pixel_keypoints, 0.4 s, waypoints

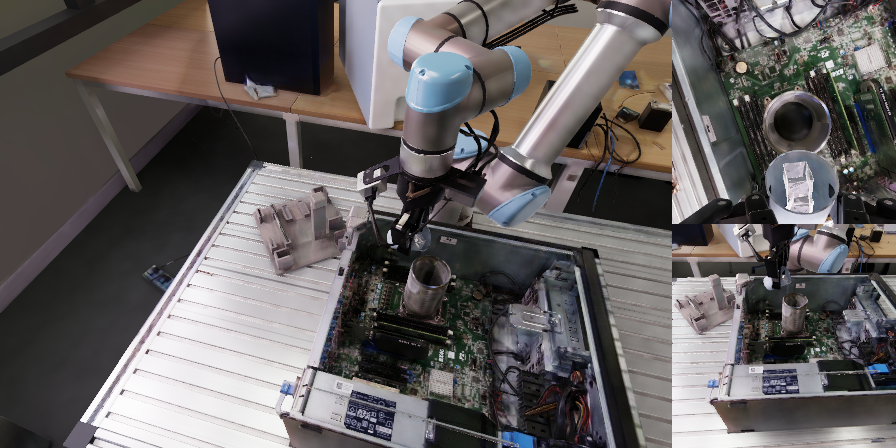R 135 28 691, 2 69 73, -57 60 -56, 46. Camera 725, 0 -68 -73

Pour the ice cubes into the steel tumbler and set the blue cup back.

R584457511579516504567542517
